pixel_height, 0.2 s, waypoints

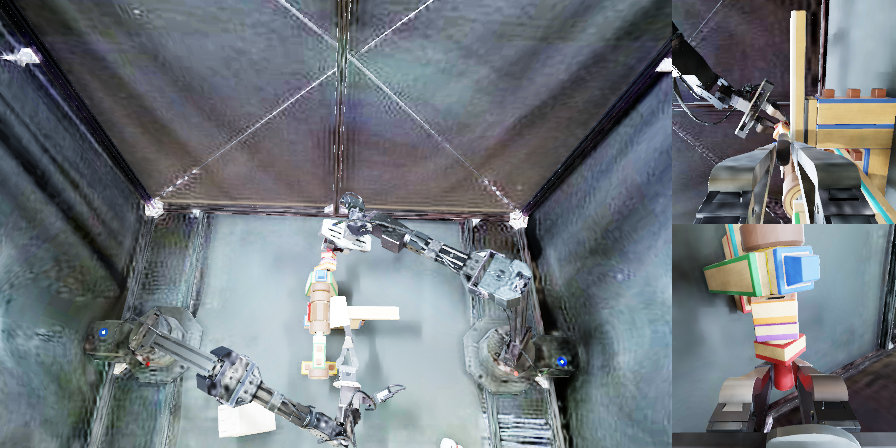R 1 1108 477, -50 86 7, -85 -51 12, 14. L 53 1109 216, 12 0 99, -1 100 0, 10. Camera 1246, 2 90 44, 100 -2 0

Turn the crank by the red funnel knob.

R329248136499500499486 L347339136499495499490
